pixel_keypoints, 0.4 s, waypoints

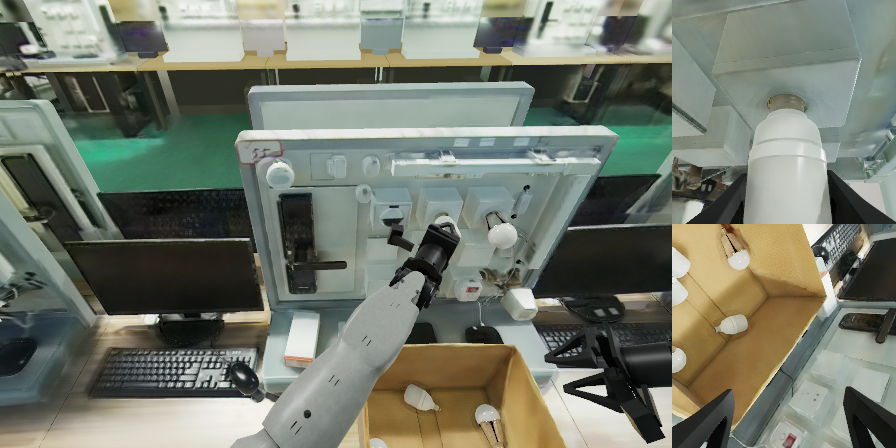R 374 247 549, -69 38 62, -56 -82 -12, 66. L 248 24 750, 53 -46 71, 17 -77 -62, 47. Base. Camera 980, 0 -77 -64

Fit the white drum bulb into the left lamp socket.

R817709502738752500711690500 L589552512612498518602523505 B500500500
